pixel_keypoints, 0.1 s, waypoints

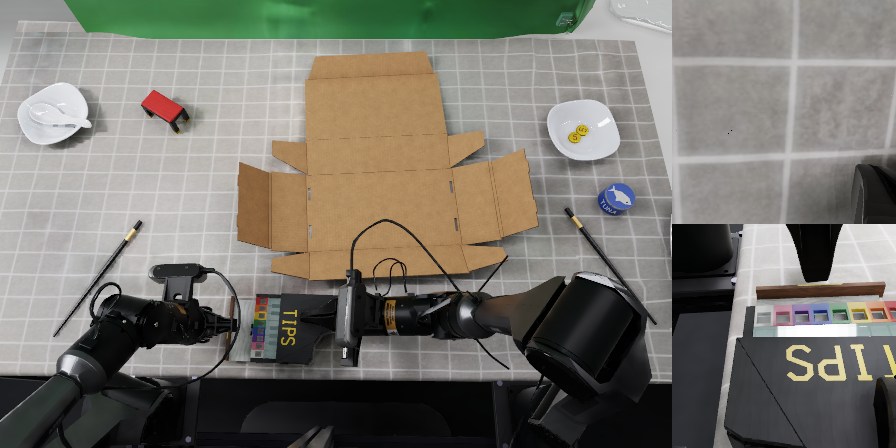R -41 147 791, -91 9 40, 6 -93 35, 0. L -208 168 829, 19 23 95, 98 -3 -19, 0. Camera 856, -2 -34 -94

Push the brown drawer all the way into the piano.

R546638505477651512478632512 L340647501381653500369652500
